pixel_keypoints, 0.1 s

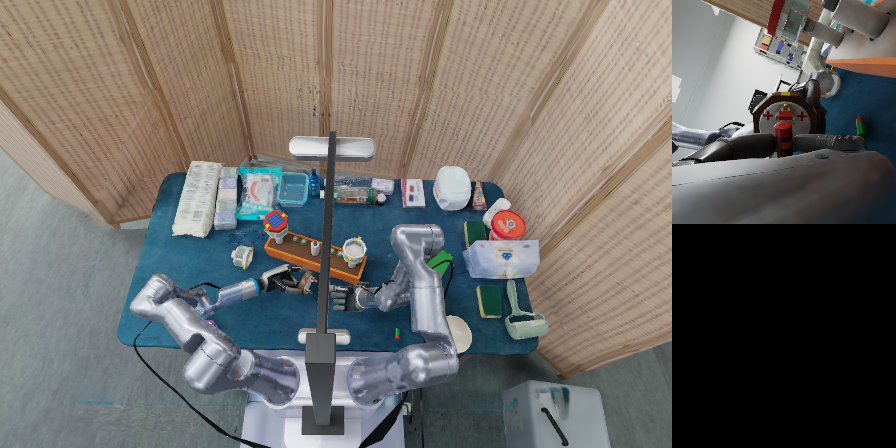R -32 200 1266, -91 -38 20, 13 19 97, 13, tips -10 102 112, -23 123 133, -28 82 85, -45 82 78, -63 85 72. L -102 190 1280, 93 14 -35, 37 -47 80, 73, tips -1 79 136, 12 145 149, 16 84 79, 34 89 74, 51 88 66. Camera 1331, 3 -52 -85

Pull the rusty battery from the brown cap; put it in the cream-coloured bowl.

R534610500498587504499586494t500500500m500500500l500500500 L435578500471582486465595515t500500500
